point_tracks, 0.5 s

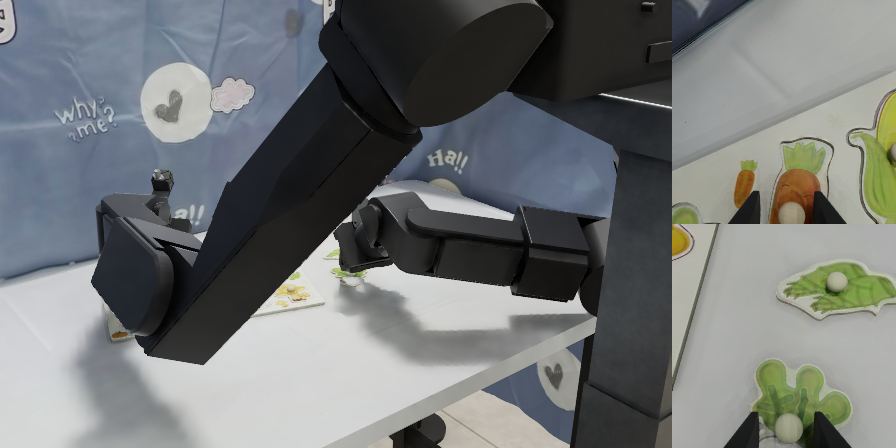R 24 59 1162, -33 41 85, 89 -16 42, 24. L -259 55 1170, 5 39 92, 100 5 -8, 25. Camera 510, 0 -93 -37
0: (381.2, 230.6, 1.060)
1: (338.6, 265.0, 1.152)
2: (364.4, 259.7, 1.171)
10: (146.3, 229.7, 1.059)
11: (182.2, 260.4, 1.168)
12: (153.8, 258.7, 1.171)

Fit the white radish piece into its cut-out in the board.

0: (414.2, 208.5, 1.038)
1: (364.2, 243.5, 1.132)
2: (405.6, 238.2, 1.155)
10: (192.9, 214.4, 1.046)
11: (228.1, 245.1, 1.157)
12: (183.2, 243.6, 1.157)
